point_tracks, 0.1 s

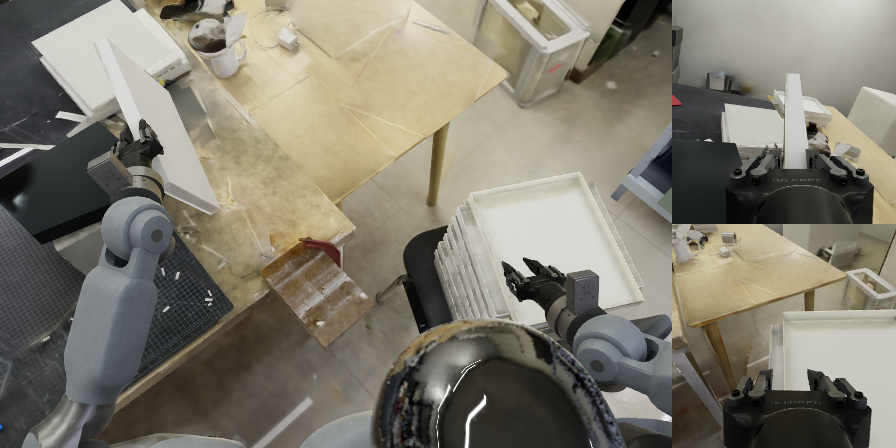R 346 74 1075, -16 -37 91, 98 -15 11, 42. L -369 -184 1023, -27 -66 71, 88 -46 -9, 28. Camera 1115, 0 -48 -88
0: (546.4, 292.3, 0.965)
1: (499.8, 264.9, 1.072)
2: (529.9, 259.8, 1.078)
10: (136.3, 161.6, 0.938)
11: (146.5, 117.8, 1.020)
12: (124.4, 130.1, 1.025)

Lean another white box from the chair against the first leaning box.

0: (544.7, 294.9, 0.966)
1: (498.6, 267.8, 1.074)
2: (529.4, 262.4, 1.080)
10: (138.1, 154.5, 0.944)
11: (136.9, 121.4, 1.034)
12: (128.2, 127.5, 1.034)
